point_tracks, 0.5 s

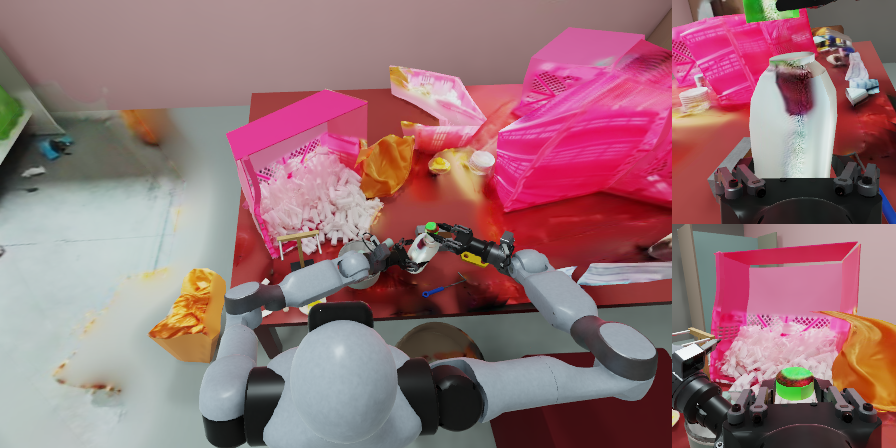R 312 17 1183, -79 -37 49, 59 -67 45, 42. L 309 99 1309, 86 -12 49, 36 83 -43, 81. Camera 1256, 0 -56 -83
0: (468.9, 243.8, 1.124)
1: (428.3, 235.7, 1.169)
2: (437.3, 222.8, 1.197)
10: (396.4, 257.3, 1.250)
11: (429.3, 264.1, 1.287)
12: (416.2, 239.8, 1.330)

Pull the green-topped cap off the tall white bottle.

0: (467.6, 247.1, 1.138)
1: (430.6, 234.7, 1.193)
2: (433.5, 230.5, 1.202)
10: (396.0, 257.3, 1.250)
11: (426.2, 259.0, 1.297)
12: (418.4, 244.5, 1.323)
